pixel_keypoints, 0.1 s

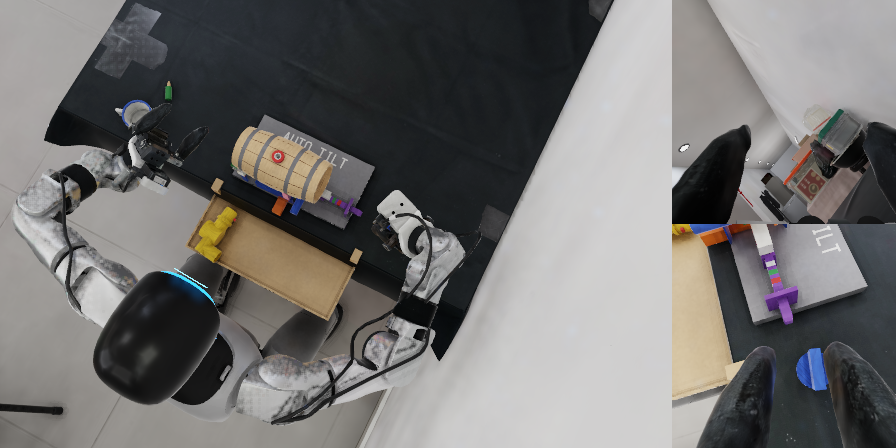R 86 -5 1138, -50 -29 82, 70 -70 18, 28. L -248 -165 1034, 75 -47 -46, 64 35 68, 67. Camera 1220, 0 -19 -98

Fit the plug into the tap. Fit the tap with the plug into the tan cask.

R590514507545512514563479514 L304414496366360497318323500
